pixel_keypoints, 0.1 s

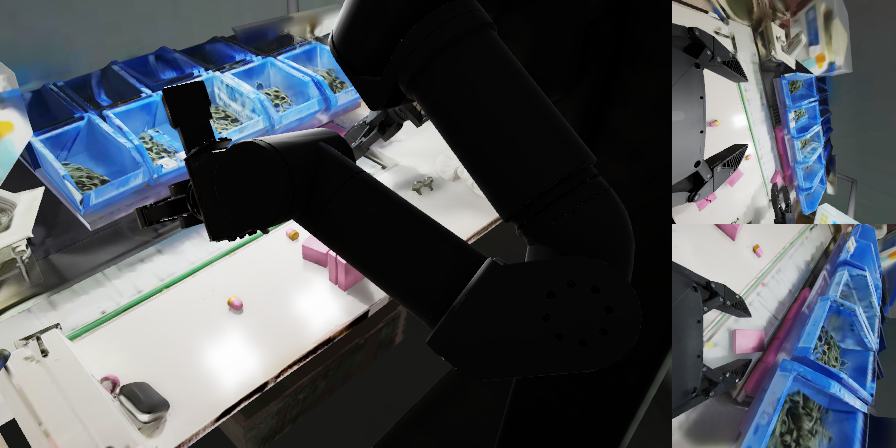R 8 -147 1219, -68 47 56, 21 -61 77, 79. L -199 -29 812, -37 2 93, 88 -30 36, 108. Camera 692, -1 -78 -62

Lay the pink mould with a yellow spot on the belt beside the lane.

R561322476512394475522356480
